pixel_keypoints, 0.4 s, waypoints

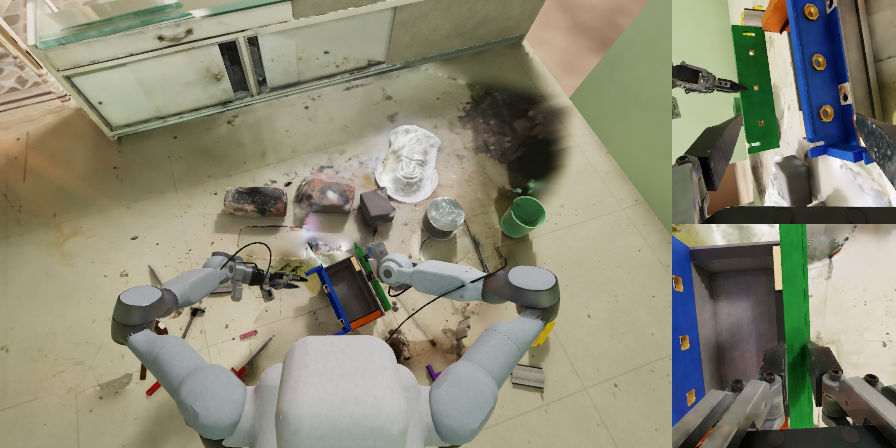R 131 182 1346, -13 18 98, 91 -38 19, 15. L -121 214 1324, 91 21 37, -42 40 81, 85. Camera 1509, 2 -41 -91

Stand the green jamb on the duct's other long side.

R543577519534582518538578516 L434581506461598508472584503
